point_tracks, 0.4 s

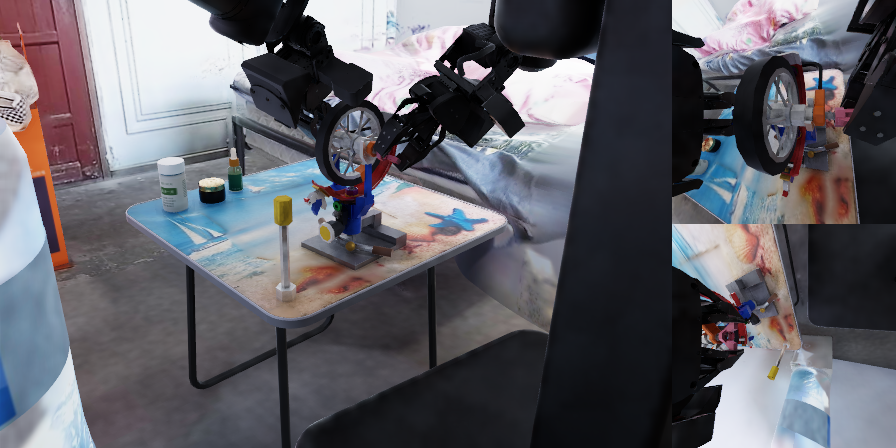R 86 -106 915, -69 71 17, -58 -38 -72, 41. L -32 -164 1022, 17 55 82, -64 69 -33, 20. Camera 461, 0 -92 -40
0: (448.2, 96.8, 0.894)
1: (401.9, 164.0, 0.937)
2: (381.8, 145.7, 0.893)
10: (302.5, 75.8, 0.923)
11: (309.9, 135.9, 1.015)
12: (325.0, 121.1, 1.028)

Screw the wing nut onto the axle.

0: (447.5, 95.3, 0.894)
1: (394.0, 156.0, 0.923)
2: (387.5, 149.9, 0.908)
10: (302.8, 75.8, 0.923)
11: (314.0, 132.3, 1.018)
12: (321.6, 124.8, 1.025)
